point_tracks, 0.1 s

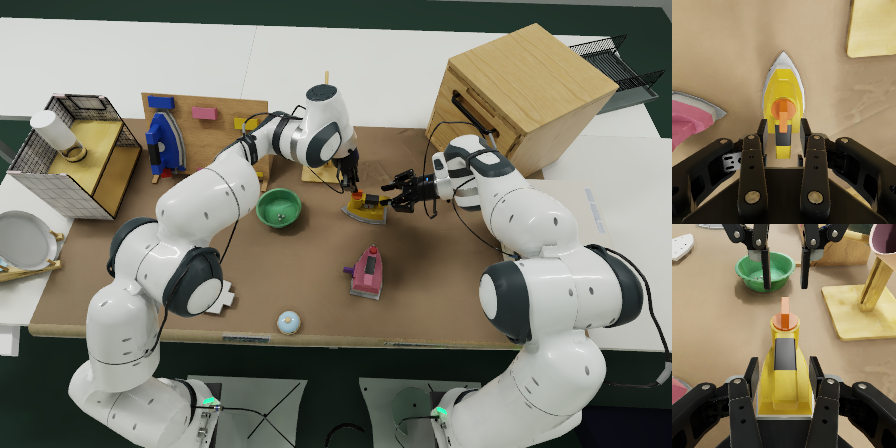R 145 -85 1108, -85 13 50, 15 -87 48, 49. L 55 -117 1082, 25 49 83, 14 -87 47, 36. Camera 1046, 1 -48 -88
0: (423.0, 188.4, 1.047)
1: (383.3, 205.4, 1.091)
2: (385.2, 186.3, 1.124)
10: (345.3, 158.1, 0.982)
11: (355.7, 176.7, 1.095)
12: (353.5, 192.1, 1.069)

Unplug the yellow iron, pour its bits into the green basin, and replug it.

0: (414.4, 190.8, 1.064)
1: (375.6, 207.5, 1.108)
2: (377.8, 188.5, 1.141)
10: (347.4, 162.8, 0.999)
11: (357.4, 180.6, 1.112)
12: (355.1, 196.0, 1.086)
